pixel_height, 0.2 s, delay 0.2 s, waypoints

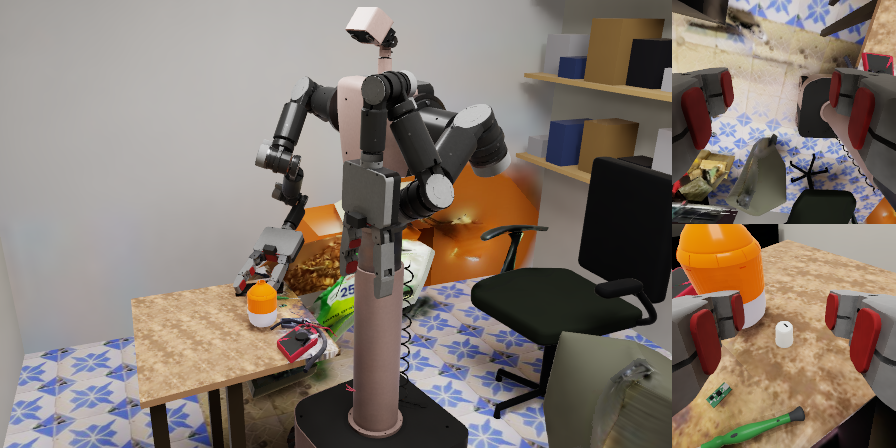R -264 841 1688, -35 43 -83, -92 2 40, 91. L 64 567 1183, -3 100 1, -54 -2 84, 106. Base. Camera 912, 0 34 94, 100 0 0

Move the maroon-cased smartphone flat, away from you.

R253289076501500500507 L365282345 B500500500
